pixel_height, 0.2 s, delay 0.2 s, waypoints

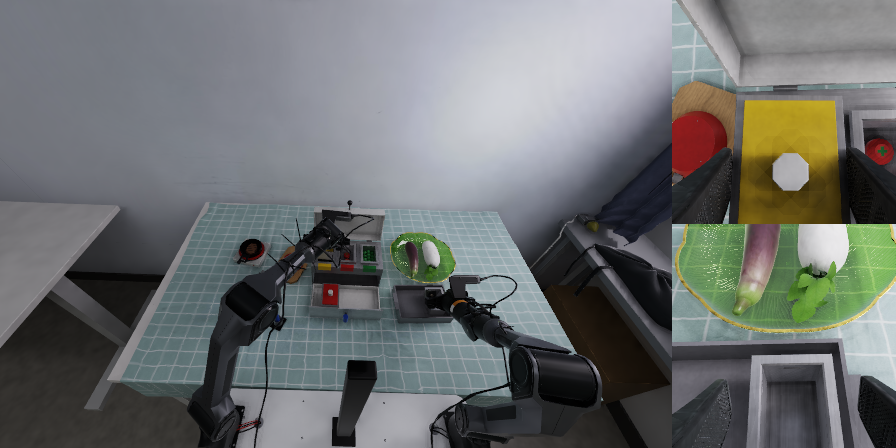R 358 775 451, -1 66 75, 100 0 2, 71. L -16 690 588, -4 83 56, 100 8 -5, 60. Camera 865, 2 71 70, 100 -2 0

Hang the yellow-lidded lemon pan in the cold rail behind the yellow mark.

R440293089500501500499 L326244169503500499493
